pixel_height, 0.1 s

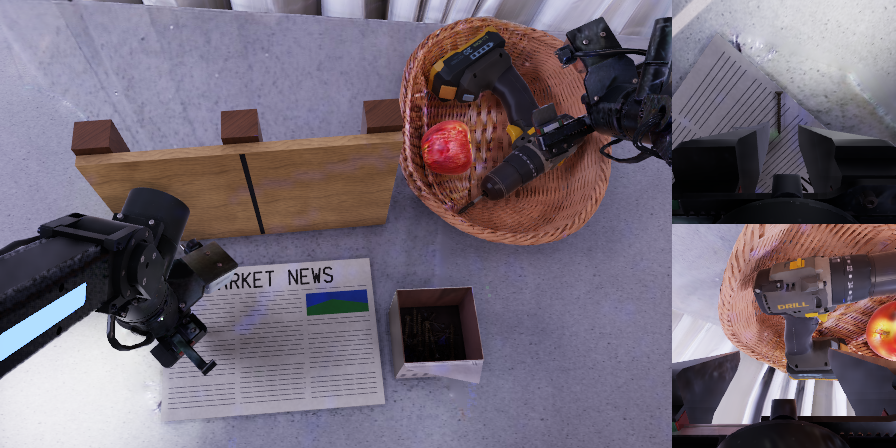R 309 581 430, -9 77 63, -91 19 -36, 83. L -189 671 159, -1 100 -2, -72 1 69, 25. Camera 709, 1 91 42, 100 -1 0

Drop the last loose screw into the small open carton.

R573108128500500500501 L174338034501500500501
